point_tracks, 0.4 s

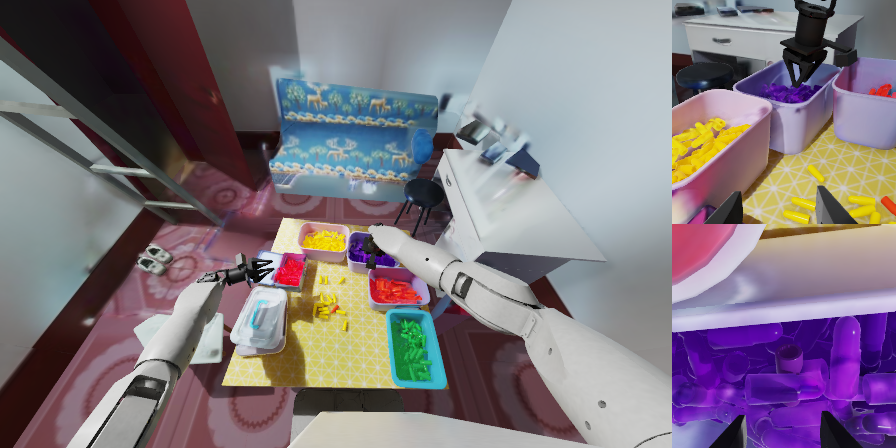R 174 137 1008, 5 47 88, -96 -21 17, 34. L -255 162 831, 93 -23 30, 37 73 -57, 34. Base. Camera 1003, 0 -63 -78
0: (375.6, 243.0, 0.903)
1: (378.5, 254.3, 1.004)
2: (367.1, 251.6, 1.013)
10: (237.8, 275.0, 0.795)
11: (271.9, 271.5, 0.816)
12: (269.2, 259.9, 0.847)
base: (0.000, 0.000, 0.000)

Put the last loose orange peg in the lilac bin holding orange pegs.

0: (369.4, 240.0, 0.834)
1: (372.4, 255.2, 0.929)
2: (360.8, 249.8, 0.944)
10: (237.8, 275.0, 0.795)
11: (271.9, 271.7, 0.816)
12: (269.2, 259.8, 0.847)
